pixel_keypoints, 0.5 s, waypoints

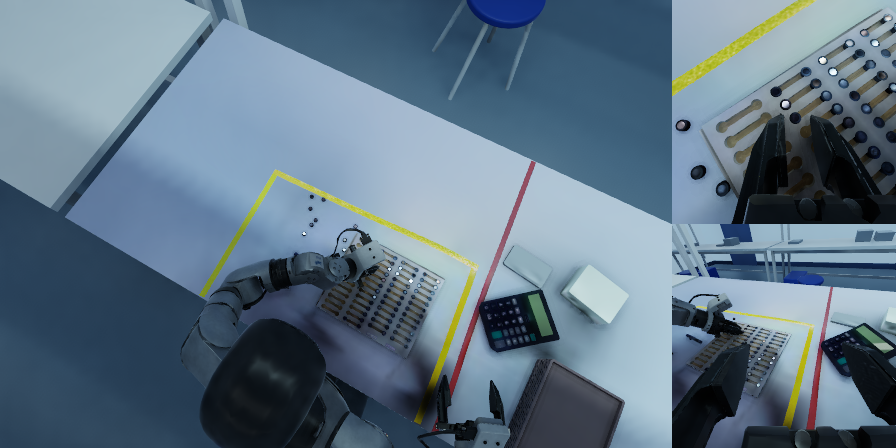R 239 290 712, 9 -84 53, 99 13 3, 80. L 92 93 962, 64 -6 77, 42 86 -28, 21. Camera 964, 0 -30 -95

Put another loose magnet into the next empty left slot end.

R638852500 L502549484537548488527524489
